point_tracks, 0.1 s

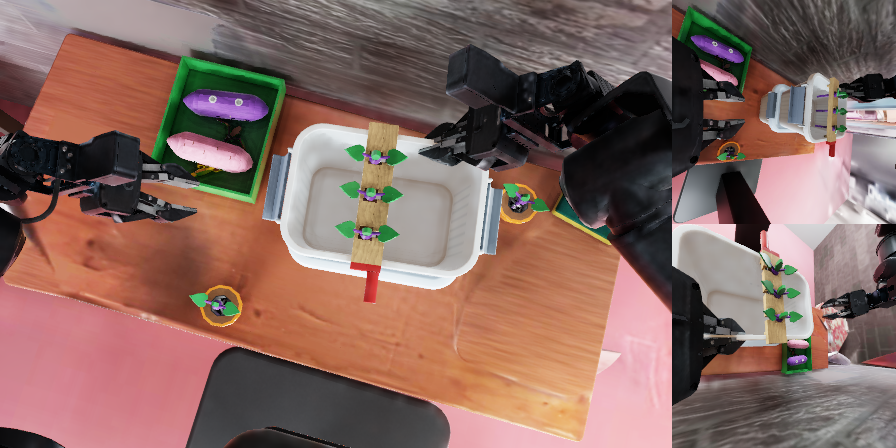R 123 -93 823, -63 14 77, 15 -94 30, 3. L -195 -35 844, 71 15 69, -5 98 -17, 29. Camera 1049, 0 -17 -99
0: (515.3, 124.8, 0.731)
1: (433.7, 158.0, 0.819)
2: (435.7, 141.1, 0.826)
10: (92.8, 177.7, 0.761)
11: (181.4, 215.6, 0.840)
12: (184.8, 178.0, 0.848)

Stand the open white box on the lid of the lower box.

0: (514.9, 129.6, 0.746)
1: (435.3, 160.5, 0.835)
2: (437.1, 146.2, 0.841)
10: (92.8, 177.7, 0.761)
11: (181.4, 215.8, 0.840)
12: (184.8, 177.5, 0.848)
